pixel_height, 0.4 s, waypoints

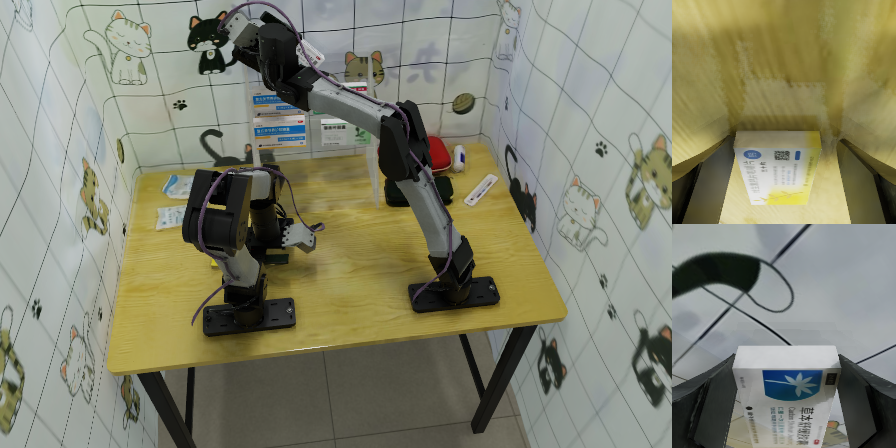R -140 685 1188, -24 -3 97, 67 -73 14, 74. L -180 1053 833, 7 100 -3, -5 -2 -100, 78. Camera 1069, 0 74 67, 100 0 0

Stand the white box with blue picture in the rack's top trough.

R272042376500500503511 L259257016502501500499
